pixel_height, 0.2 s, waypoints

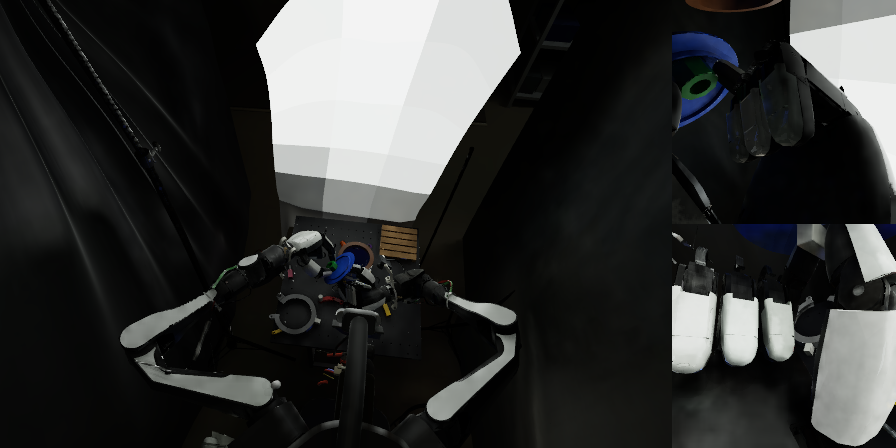R 41 958 489, -74 6 67, 66 -12 75, 9, tips 39 89 66, 41 54 70, 22 74 4, 36 74 -10, 49 73 -28. L 8 959 504, 84 44 -32, 31 9 95, 27, tips 23 -97 84, 23 -42 85, 23 -73 23, 40 -70 13, 57 -68 2. Camera 1168, 2 83 56, 100 -3 0

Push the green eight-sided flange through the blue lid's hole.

R342271208500501500491t501500499 L328263212499496498473t500500500i500500500
